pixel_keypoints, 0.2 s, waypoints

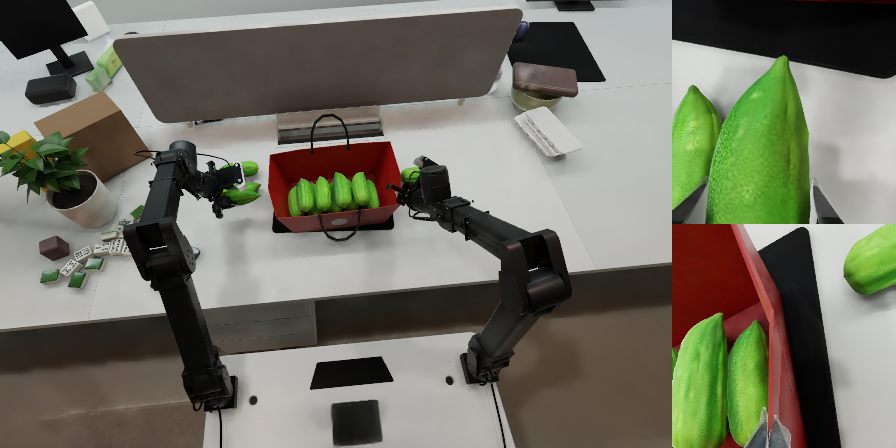R 179 -87 984, -33 -26 91, 86 32 40, 3. L -290 -78 1007, 45 20 87, 25 91 -34, 48. Camera 918, -2 -50 -86

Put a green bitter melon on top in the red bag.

R587466500561452502566455498 L369432442403452461400442446
